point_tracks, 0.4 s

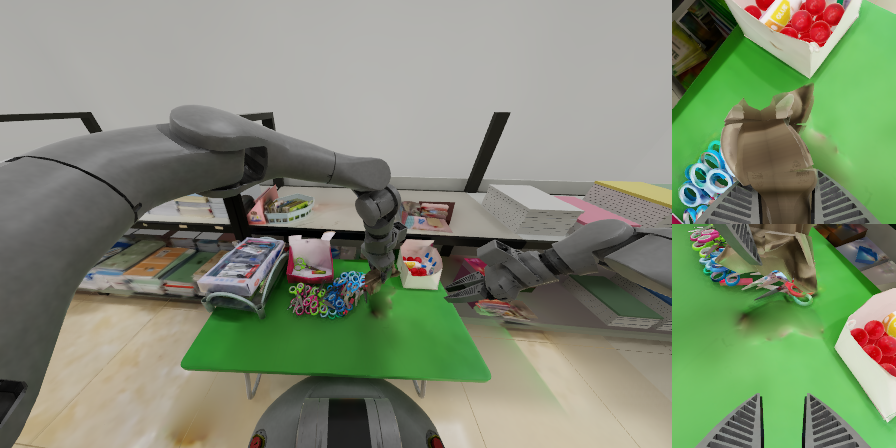R 357 217 586, -49 53 69, 51 -46 73, 33. L 151 177 662, 17 67 73, 55 55 -63, 42. Base. Camera 658, 0 -84 -54
0: (491.5, 281.0, 0.504)
1: (450.1, 300.1, 0.567)
2: (451.2, 287.5, 0.605)
10: (378.9, 255.7, 0.575)
11: (385.2, 280.8, 0.643)
12: (372.9, 268.1, 0.682)
base: (0.000, 0.000, 0.000)

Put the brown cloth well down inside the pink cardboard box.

0: (491.5, 281.0, 0.503)
1: (450.1, 300.1, 0.566)
2: (451.2, 287.4, 0.606)
10: (351.4, 245.3, 0.606)
11: (356.4, 267.3, 0.683)
12: (354.1, 263.1, 0.697)
